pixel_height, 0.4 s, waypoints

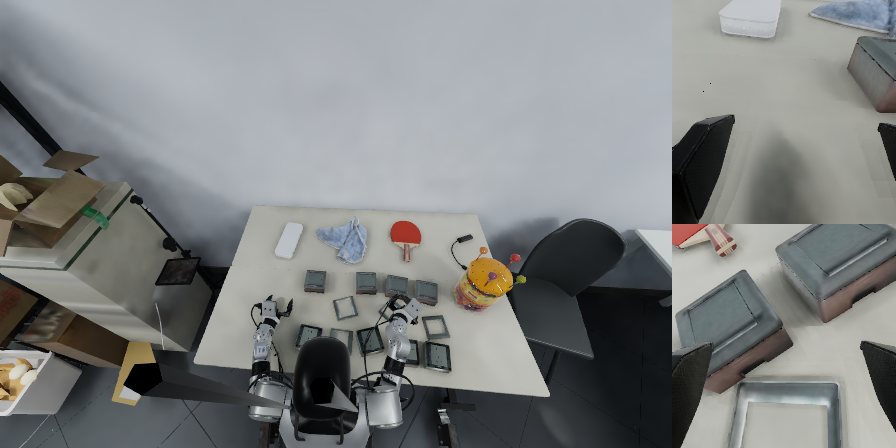R 276 968 429, 44 45 78, 72 34 -60, 82. L -221 1001 460, 23 19 95, 97 -6 -22, 82. Camera 1033, 0 76 65, 100 0 0

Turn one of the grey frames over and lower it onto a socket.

R386302055443504501500
